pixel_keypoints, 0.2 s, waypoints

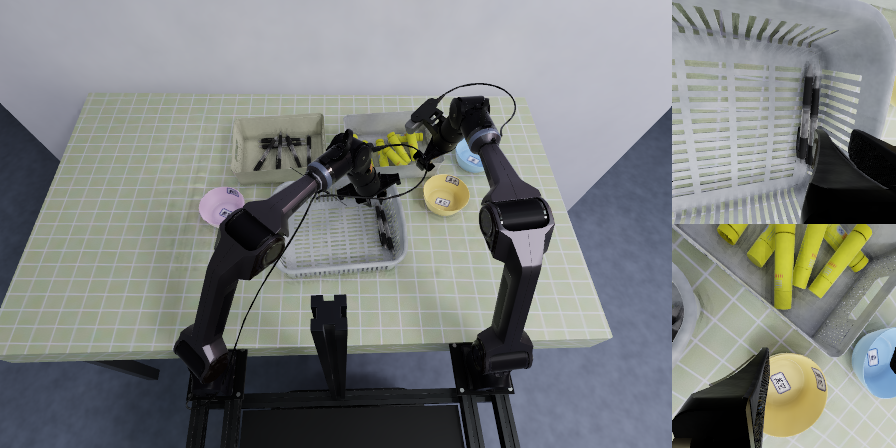R 249 -182 963, -3 18 98, 72 -68 14, 99. L 94 -58 933, 28 39 88, 95 -24 -20, 21. Camera 894, -2 -48 -87

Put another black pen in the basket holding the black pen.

R614363500581418500615369501 L531439514550472512531480511
